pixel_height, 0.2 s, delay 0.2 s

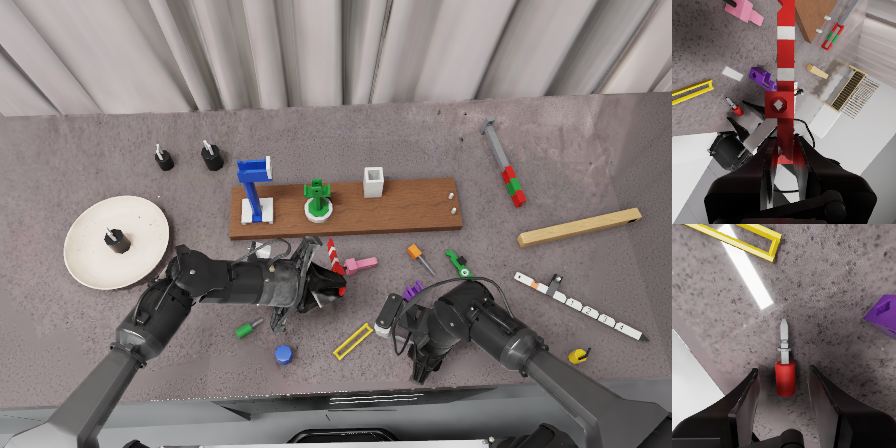R 147 834 183, -10 100 -2, 44 6 90, 40. L -1 674 235, 85 52 14, 36 -75 56, 13. Camera 852, 0 89 45, 100 0 0

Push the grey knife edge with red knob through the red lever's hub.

R422346019501499501460 L337288178500500500487
